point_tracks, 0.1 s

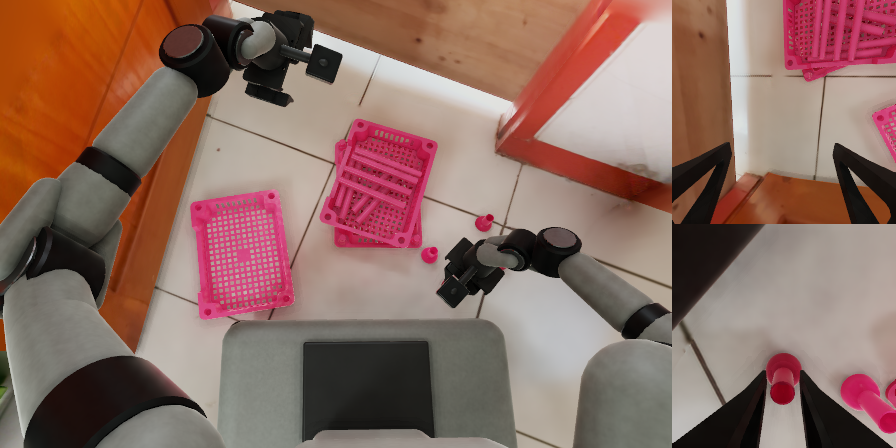R 240 122 919, -25 52 81, -71 -67 21, 28. L -65 -249 739, 32 2 95, -33 94 9, 88. Camera 942, 1 -30 -95
0: (484.8, 256.7, 0.821)
1: (463.1, 292.4, 0.914)
2: (445.1, 275.9, 0.924)
10: (261.0, 42.1, 0.625)
11: (285.5, 103.6, 0.744)
12: (307.2, 39.3, 0.734)

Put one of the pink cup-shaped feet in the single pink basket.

0: (484.8, 257.0, 0.821)
1: (457.8, 287.5, 0.917)
2: (450.3, 280.6, 0.921)
10: (261.9, 43.9, 0.626)
11: (286.2, 105.3, 0.745)
12: (308.0, 40.0, 0.734)
